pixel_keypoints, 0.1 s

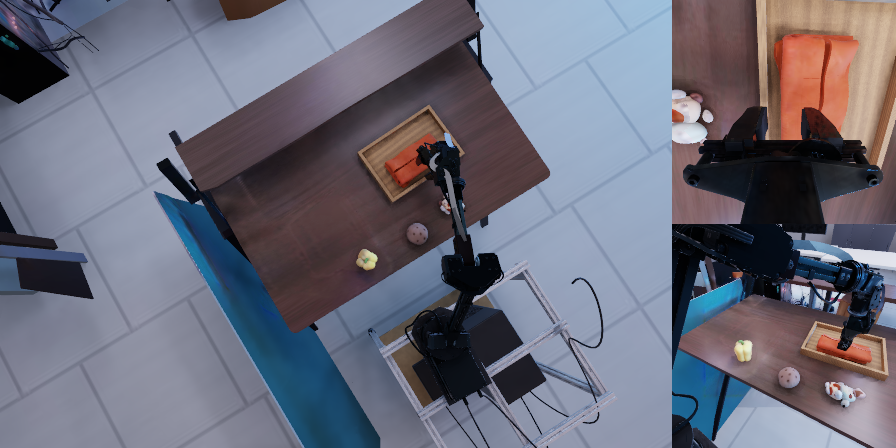R 223 -139 1128, -8 8 99, -58 -82 1, 29. Camera 1171, 0 -12 -99

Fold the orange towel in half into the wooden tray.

R613399447604428454590399453
